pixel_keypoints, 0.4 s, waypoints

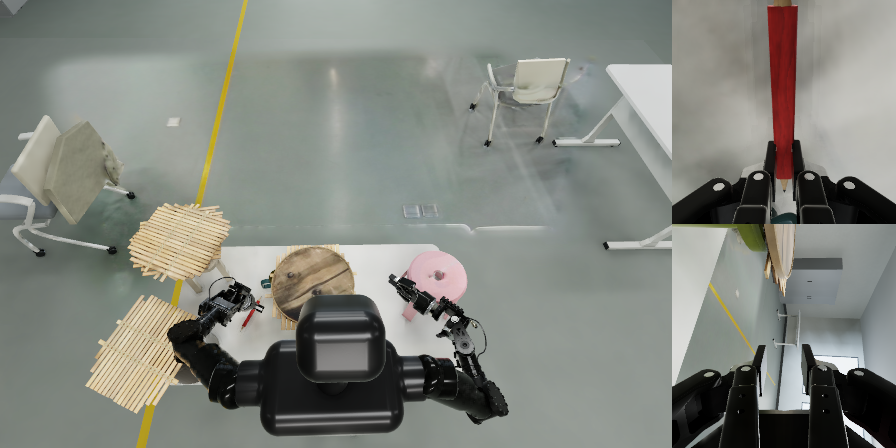R 206 202 1213, -72 -52 46, -8 -60 -80, 30. L -345 349 1411, 7 36 93, -91 -36 21, 13. Camera 1431, 2 -52 -85

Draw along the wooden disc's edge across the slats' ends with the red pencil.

R583613500556588504556577496 L408614489416619489420621491
